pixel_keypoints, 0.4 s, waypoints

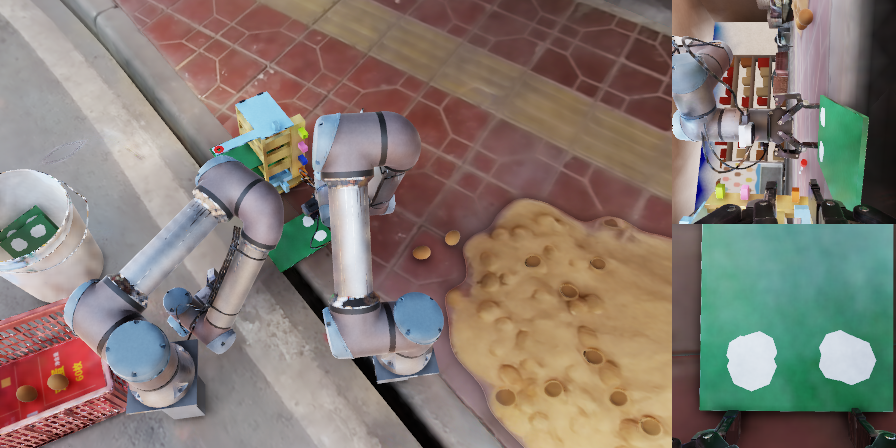R -32 -6 1654, -2 50 87, -57 -72 40, 86. L -252 107 1505, 69 -63 35, 0 49 87, 28. Camera 1546, 6 -52 -85

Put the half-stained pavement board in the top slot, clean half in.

R506441474512485477496456475 L405587548432555544430548551
